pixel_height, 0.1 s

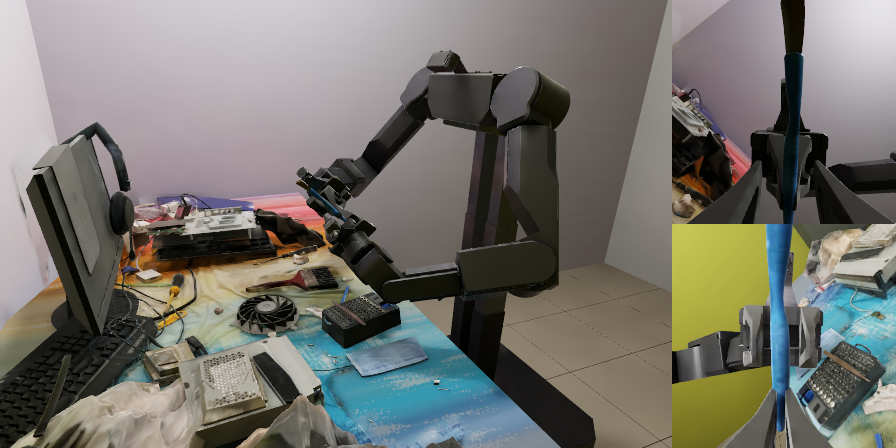R 3 319 947, 27 21 -94, -73 68 -6, 5. L -6 307 907, -50 -42 76, 70 -71 7, 35. Camera 548, 0 34 94, 100 0 0

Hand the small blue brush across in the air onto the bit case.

R337213229500500500495 L331206255500501502501
